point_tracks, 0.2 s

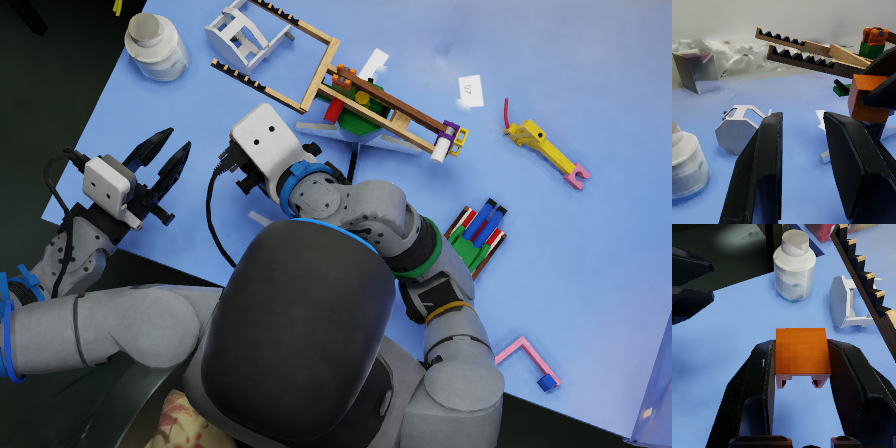R -102 -98 864, -58 -53 62, 74 -67 12, 27. L -181 -91 858, 60 -77 19, 80 59 -13, 23. Camera 1008, 0 -22 -98
0: (304.8, 190.0, 0.789)
1: (230.8, 150.7, 0.861)
2: (261.9, 123.7, 0.867)
10: (104.2, 225.4, 0.835)
11: (189.5, 154.0, 0.855)
12: (160.4, 132.2, 0.861)

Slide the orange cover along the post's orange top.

0: (326.2, 159.1, 0.754)
1: (251.9, 119.3, 0.827)
2: (264.8, 106.6, 0.830)
10: (104.3, 225.3, 0.835)
11: (189.6, 153.9, 0.855)
12: (160.7, 132.2, 0.861)
